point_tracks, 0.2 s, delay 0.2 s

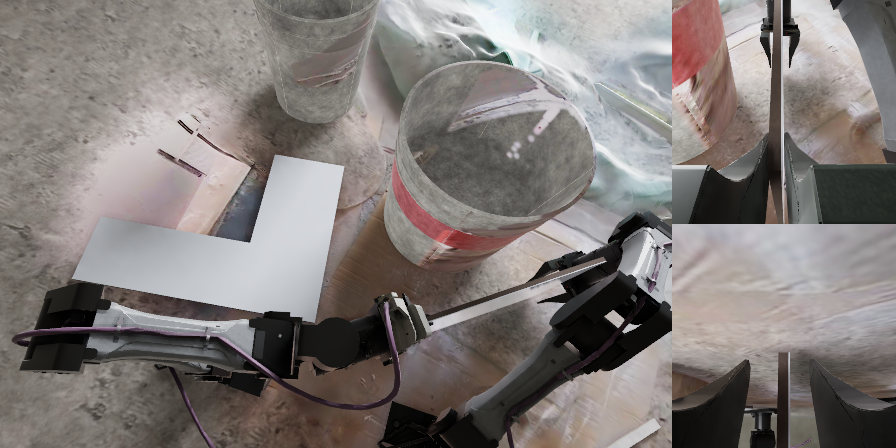R 455 147 866, -33 47 82, 33 87 -37, 45. L 141 153 610, 94 -23 25, 31 87 -38, 9. Camera 844, 5 -41 -91
0: (585.2, 269.7, 0.767)
1: (531.9, 276.6, 0.878)
2: (547.0, 303.5, 0.854)
10: (354.8, 343.9, 0.580)
11: (429.3, 329.8, 0.605)
12: (422.0, 312.0, 0.616)

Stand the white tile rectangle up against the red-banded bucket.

0: (615.1, 271.6, 0.713)
1: (562.6, 272.2, 0.834)
2: (579.4, 302.7, 0.811)
10: (346.5, 322.1, 0.598)
11: (419.2, 310.2, 0.622)
12: (414.3, 299.1, 0.633)
